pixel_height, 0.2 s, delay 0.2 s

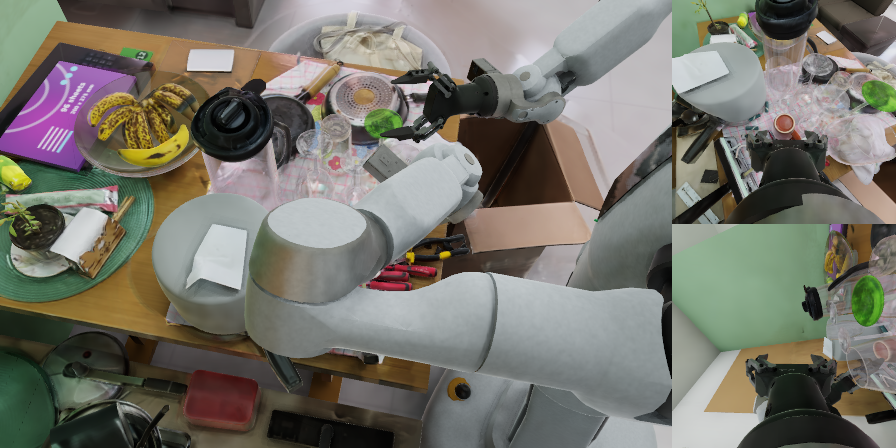R 78 704 647, -93 -19 -32, -12 97 -23, 98. L 29 910 553, -38 87 30, 58 -2 81, 88. Camera 1040, 0 85 52, 100 0 0

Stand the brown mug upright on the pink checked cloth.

R386109336500500500499 L356229120497496499501
